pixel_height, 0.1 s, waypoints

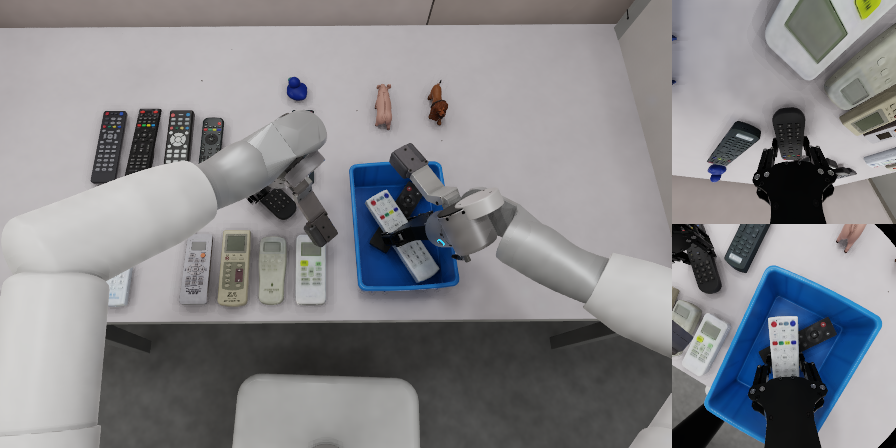R 144 810 306, -29 91 30, 83 8 55, 48. L -107 828 393, -25 94 23, -70 -1 -71, 45. Camera 849, 3 93 36, 100 -3 0

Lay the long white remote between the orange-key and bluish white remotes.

R399230037500500500456 L266189020500500498455
